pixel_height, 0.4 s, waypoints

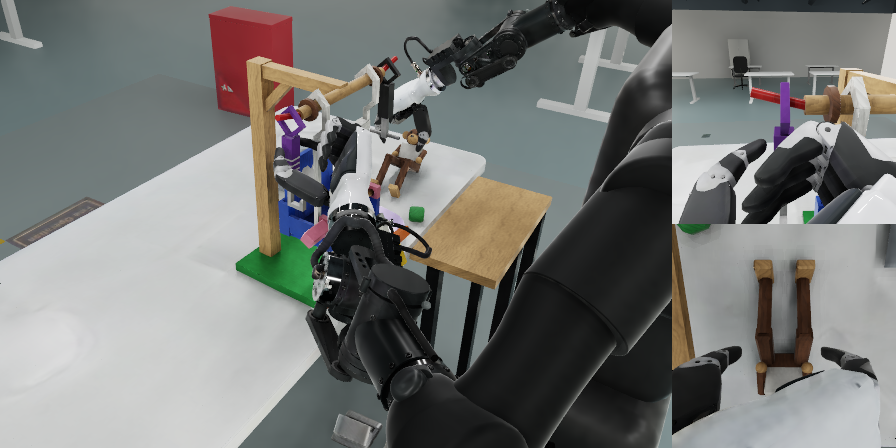R 143 587 1213, 1 100 0, -87 1 49, 71, tips -2 84 204, -5 177 213, -16 119 142, -33 121 143, -50 129 144. L -55 367 740, -80 -1 60, 60 0 80, 30, tips 40 106 199, 44 159 203, 41 120 137, 59 124 134, 77 131 132. Camera 686, 1 55 84, 100 -1 0

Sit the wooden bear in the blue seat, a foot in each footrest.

R399154072500500500508t500501500i500499500r500500500 L310156317500500500508t500501500i500499500
